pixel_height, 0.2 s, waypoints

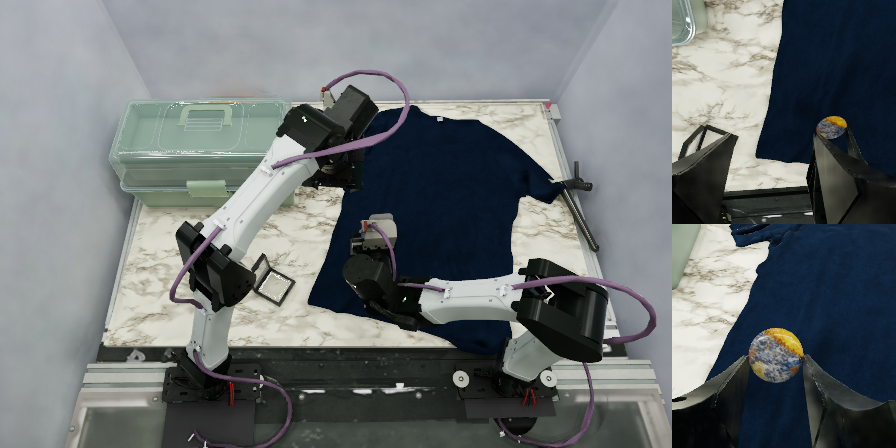R 62 837 428, -5 24 97, 100 -1 6, 42. L -11 726 495, 6 89 46, 100 -2 -8, 60. Camera 961, -1 87 49, 100 1 0

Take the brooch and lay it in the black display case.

R359230150512505501494 L339193215497490503499
